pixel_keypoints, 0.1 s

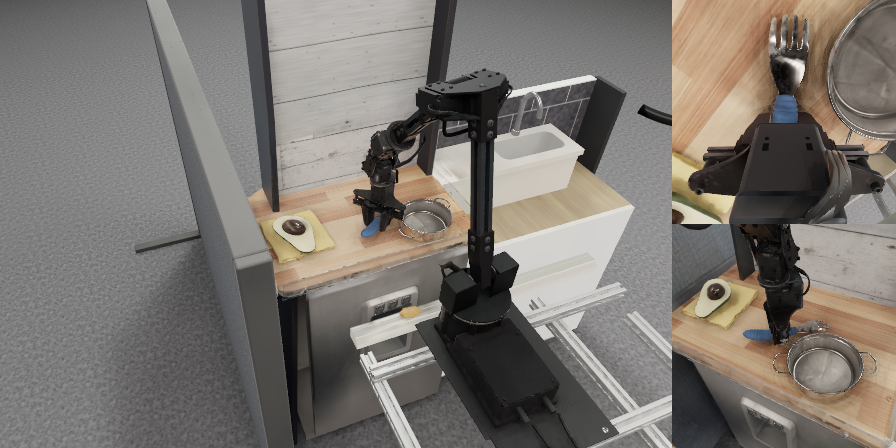R 76 -5 994, -1 74 68, 88 33 -35, 21. Camera 675, 0 -75 -66

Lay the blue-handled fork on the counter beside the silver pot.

R545424506535499500545505507
